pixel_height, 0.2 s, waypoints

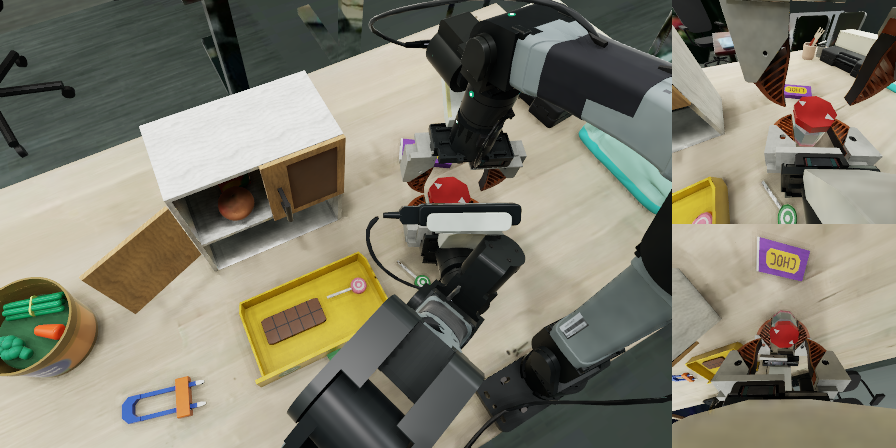R 184 548 353, 1 100 -1, 100 -1 7, 91. L 186 630 360, 1 32 95, 100 0 -2, 63. Camera 659, 0 89 46, 100 0 0

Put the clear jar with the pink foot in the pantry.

R454184110500500500499 L443207029500500500485
